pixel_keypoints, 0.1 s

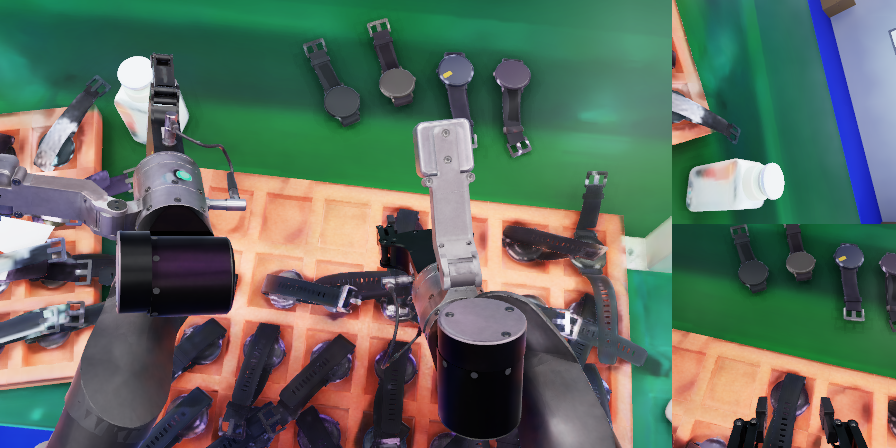R 82 2 708, -6 -39 92, 100 -8 3, 43. L -177 -124 690, -25 -62 74, 21 -78 -59, 70. Camera 769, 0 -36 -93

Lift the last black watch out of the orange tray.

R593577524549508525603507523 L332416500326250498321375502
